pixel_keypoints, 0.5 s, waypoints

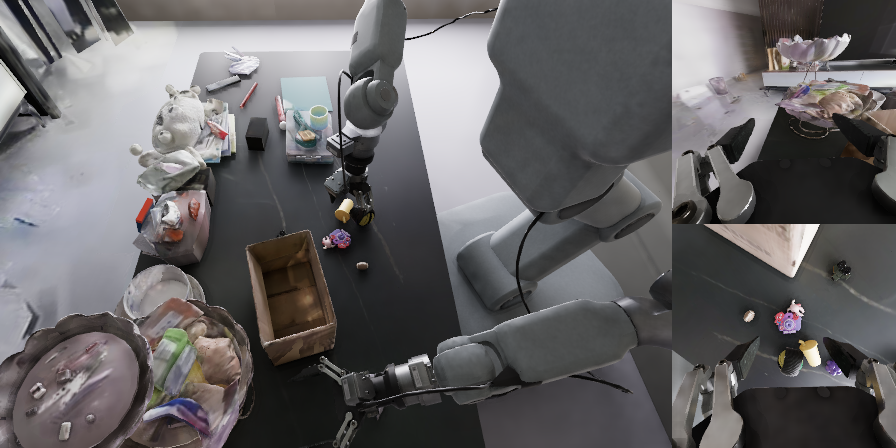R 23 -29 953, -13 66 74, -71 -58 39, 88. L -74 321 645, -95 31 10, -21 -83 52, 100. Camera 894, 0 -56 -83

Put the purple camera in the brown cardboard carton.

R511475586518538582492504576
